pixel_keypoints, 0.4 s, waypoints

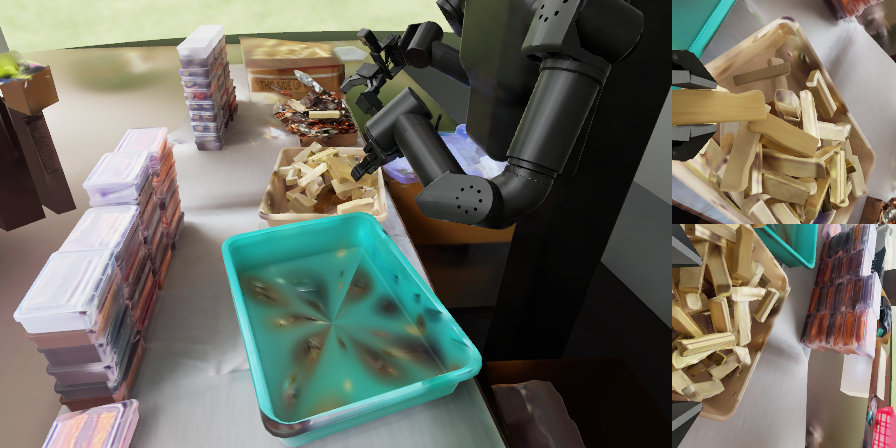R 39 -378 1336, -70 72 -4, -50 -45 74, 107. L 65 -129 1112, -48 46 75, 68 -35 64, 33. Camera 688, 0 -84 -54

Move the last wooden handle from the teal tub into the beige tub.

L541364552530400551518401570
